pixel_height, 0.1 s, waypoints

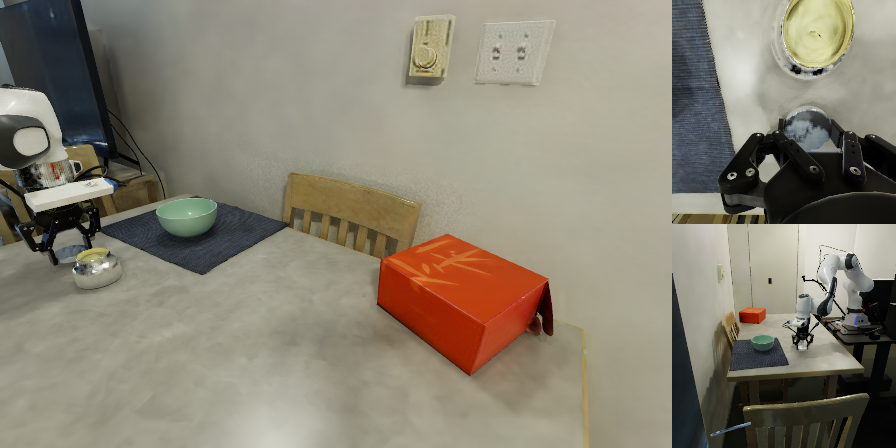R -580 387 646, -1 100 -1, -55 -1 -83, 63. Camera 414, 1 41 91, 100 -3 0

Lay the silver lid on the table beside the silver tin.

R075258014500500499460
